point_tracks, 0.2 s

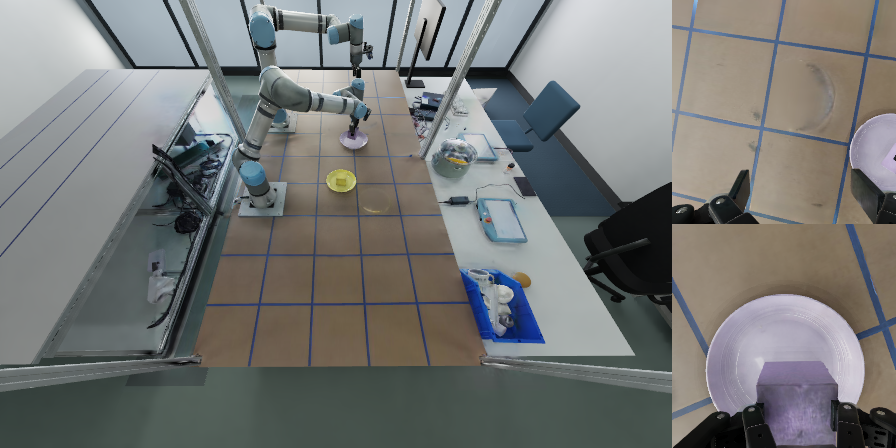R 121 -622 1444, -1 51 86, -38 79 -48, 51. L 131 -932 1383, 8 40 91, 19 89 -41, 87. Camera 1009, 0 -51 -86
0: (355.4, 115.5, 1.341)
1: (355.6, 129.2, 1.461)
2: (352.1, 135.4, 1.428)
10: (356.3, 60.0, 1.273)
11: (358.0, 85.6, 1.360)
12: (354.3, 75.4, 1.405)

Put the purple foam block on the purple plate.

0: (354.4, 120.6, 1.382)
1: (353.8, 135.2, 1.493)
2: (352.3, 137.9, 1.478)
10: (356.3, 59.9, 1.273)
11: (358.0, 85.5, 1.360)
12: (354.3, 75.4, 1.404)
